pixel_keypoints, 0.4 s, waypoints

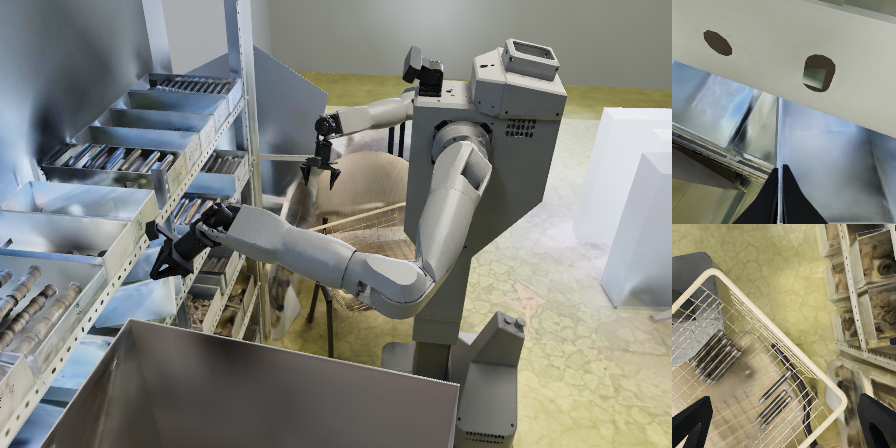R -62 -141 2132, -13 97 20, -95 -18 26, 89. L -423 119 1386, -77 61 19, -23 -55 81, 3. Camera 1577, 0 -83 -56

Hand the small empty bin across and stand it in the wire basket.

R487393500497446500469438500 L371517492335560491335566495
